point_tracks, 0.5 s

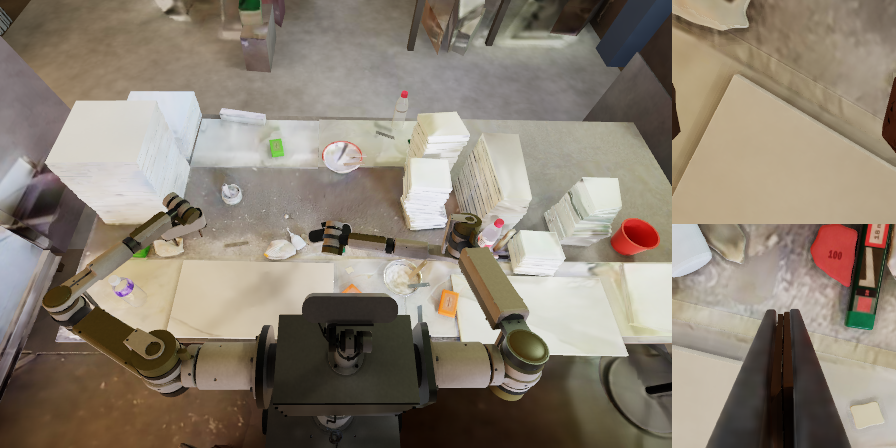R -39 65 1407, -11 20 97, 97 -20 15, 0. L -549 50 1366, -19 41 89, 87 -36 34, 84. Camera 1368, 3 -52 -85
0: (328.8, 235.5, 1.290)
1: (323.4, 241.5, 1.405)
2: (328.5, 240.5, 1.408)
10: (182.3, 224.5, 1.258)
11: (202.2, 232.4, 1.383)
12: (174.2, 242.7, 1.348)

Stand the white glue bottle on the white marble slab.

0: (327.9, 236.6, 1.290)
1: (322.6, 242.5, 1.405)
2: (327.7, 241.4, 1.408)
10: (233.3, 208.9, 1.351)
11: (249.7, 218.3, 1.474)
12: (225.2, 229.5, 1.440)
